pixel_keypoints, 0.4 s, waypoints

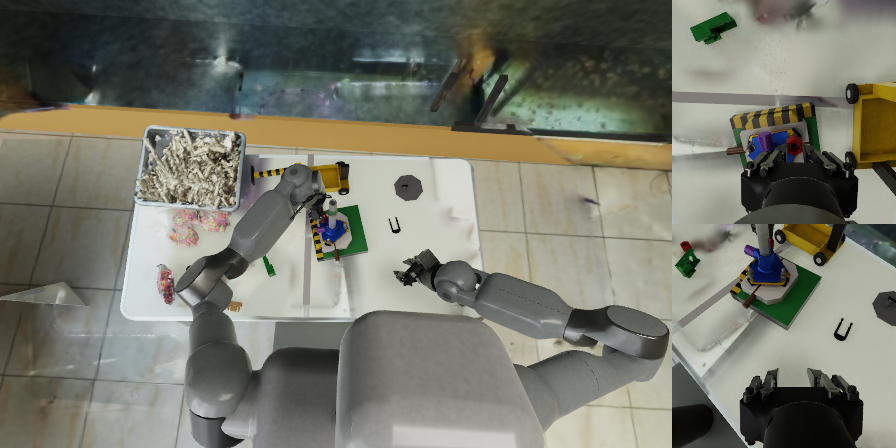R 198 134 1283, -30 0 95, 71 -67 23, 44. L -47 -26 1355, 15 31 94, -4 -95 31, 25. Camera 1388, 1 -31 -95

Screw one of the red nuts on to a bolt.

R582571500555577499571553501 L480470505487486502487494507
